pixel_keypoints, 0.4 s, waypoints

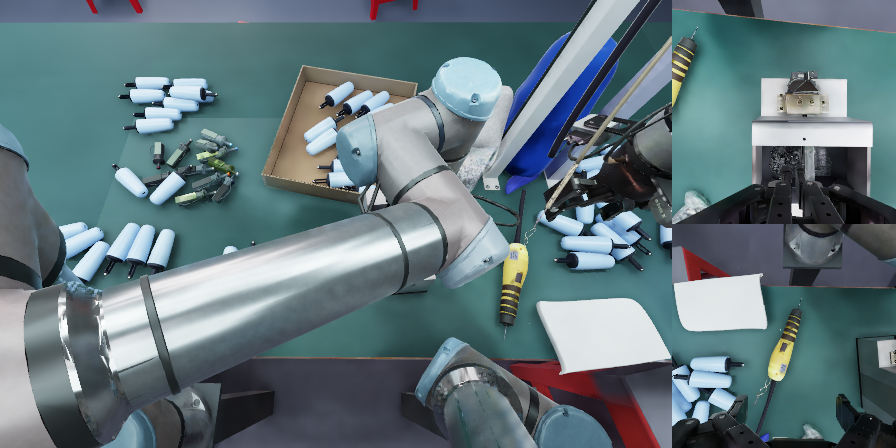R 395 -14 553, 0 43 90, -100 -1 0, 87. L 151 -24 658, 0 43 90, -100 8 -3, 8. Camera 757, -1 -43 -90

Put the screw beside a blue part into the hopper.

R794427500768487500706487500 L493427513486479509503474512
